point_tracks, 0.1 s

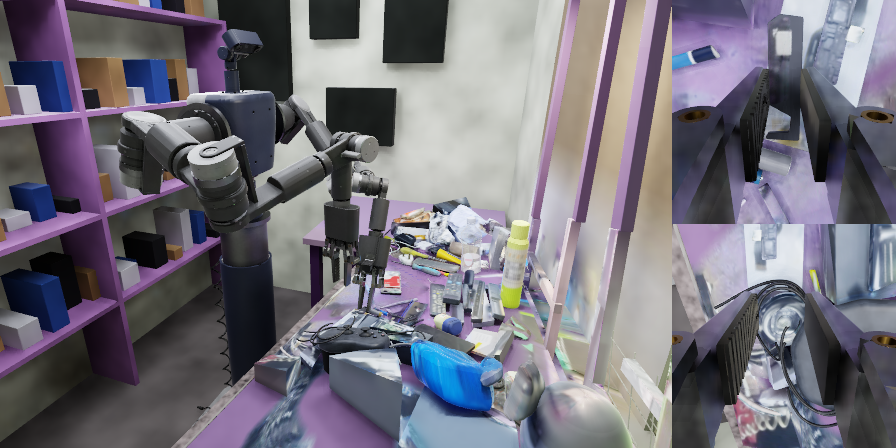R 14 136 1058, 1 94 34, 81 19 -55, 26. L 80 226 1174, -16 98 -6, -93 -13 34, 17. Camera 664, 0 -94 -34
0: (341.6, 233.4, 1.017)
1: (334.4, 275.5, 1.070)
2: (349.3, 280.3, 1.045)
10: (371.5, 262.1, 1.181)
11: (358.5, 303.3, 1.180)
12: (371.0, 305.9, 1.167)

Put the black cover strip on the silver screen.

0: (341.7, 233.5, 1.017)
1: (334.0, 275.4, 1.071)
2: (349.8, 280.4, 1.044)
10: (370.7, 267.9, 1.188)
11: (357.9, 308.8, 1.188)
12: (370.0, 311.5, 1.175)
